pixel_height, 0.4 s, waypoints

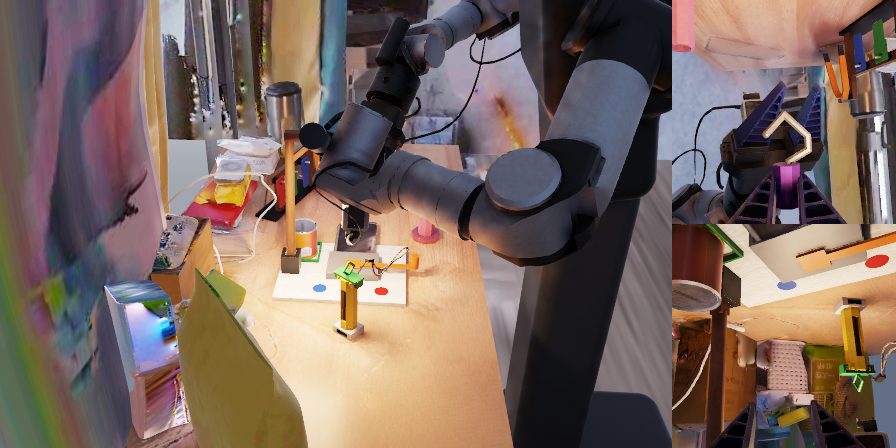R 34 589 1181, -38 67 -64, 86 0 -51, 33. L 38 523 1098, 6 51 86, -100 -2 9, 15. Camera 759, 0 51 86, 100 0 0

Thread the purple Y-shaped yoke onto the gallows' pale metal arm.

R355176170500500500501 L356163235500500500485
